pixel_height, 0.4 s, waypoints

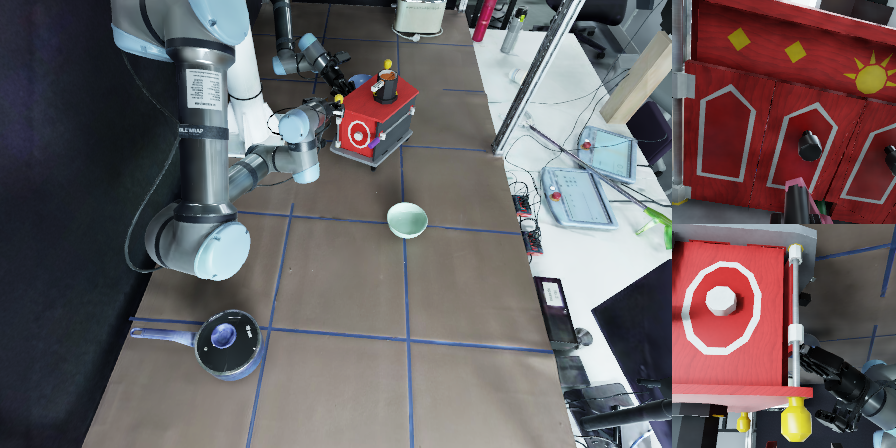R -5 730 982, 32 39 86, -94 0 35, 39. L 82 905 1216, 62 45 -65, -63 -20 -75, 21. Camera 1024, 1 82 57, 100 -1 0

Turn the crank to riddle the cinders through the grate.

R332103294500500500499 L355103114497500503499
